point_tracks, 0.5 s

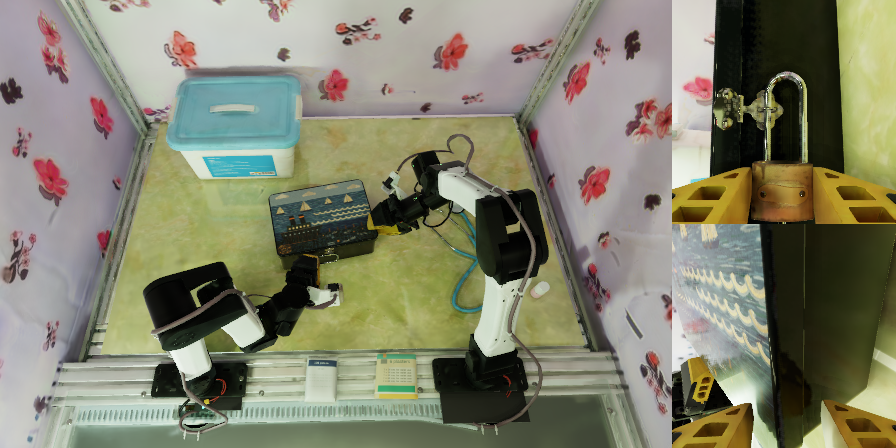R 96 9 1006, -78 44 45, 59 27 76, 34. L -51 96 987, 36 -61 71, 6 77 64, 29. Camera 960, 0 -49 -87
0: (417.9, 205.3, 0.952)
1: (369.5, 224.8, 0.986)
2: (381.1, 230.7, 1.027)
10: (293.1, 301.2, 0.903)
11: (315.6, 271.1, 1.003)
12: (313.7, 256.6, 0.972)

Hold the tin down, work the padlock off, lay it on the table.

0: (411.3, 212.8, 0.955)
1: (364.1, 235.2, 0.983)
2: (375.6, 241.3, 1.022)
10: (302.0, 301.5, 0.899)
11: (327.5, 267.0, 0.983)
12: (326.7, 261.2, 0.970)
